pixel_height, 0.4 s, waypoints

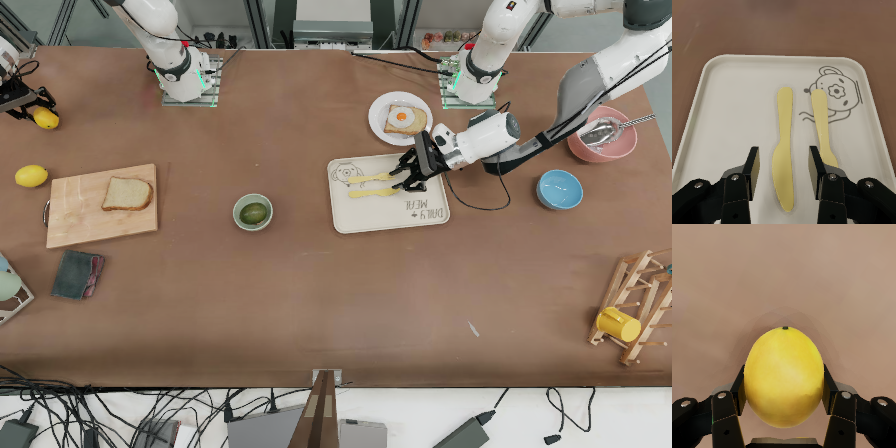R -998 1004 735, 5 99 -9, -87 0 -50, 63. L 193 941 470, -72 70 -7, -12 -2 99, 44. Camera 1035, 1 95 33, 100 -1 0

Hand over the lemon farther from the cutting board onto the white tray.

R047118032500500500459 L396180097498500499499
